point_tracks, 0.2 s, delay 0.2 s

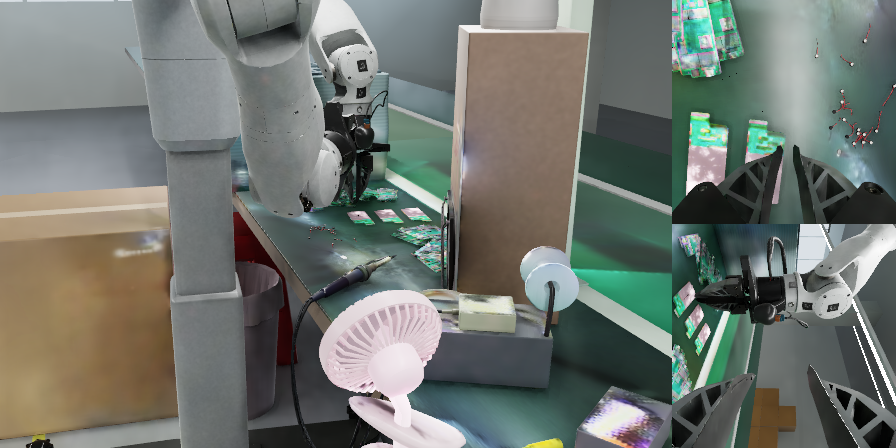R 22 -135 1147, 30 -29 91, 1 -95 -30, 47. L 40 -54 1415, 4 98 19, -95 10 -31, 14. Camera 450, 0 -95 -31
0: (326.3, 155.3, 1.038)
1: (349.6, 160.9, 1.157)
2: (350.1, 119.9, 1.137)
10: (353.9, 136.7, 1.392)
11: (347.8, 197.8, 1.410)
12: (363.7, 196.3, 1.420)

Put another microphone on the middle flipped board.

0: (326.4, 155.3, 1.038)
1: (349.5, 160.9, 1.157)
2: (350.0, 120.0, 1.137)
10: (354.2, 139.3, 1.375)
11: (348.3, 201.2, 1.392)
12: (364.6, 199.7, 1.402)
